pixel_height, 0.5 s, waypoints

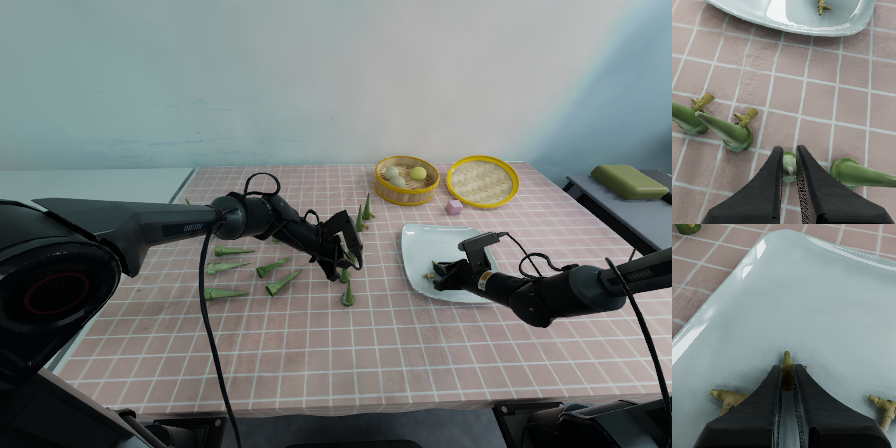R 266 495 319, -27 66 71, 93 0 35, 7. L 22 438 301, 60 79 12, 21 -1 -98, 9. Camera 515, 0 72 69, 100 0 0

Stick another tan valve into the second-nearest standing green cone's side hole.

R433262057511481504493 L345261075500500500491
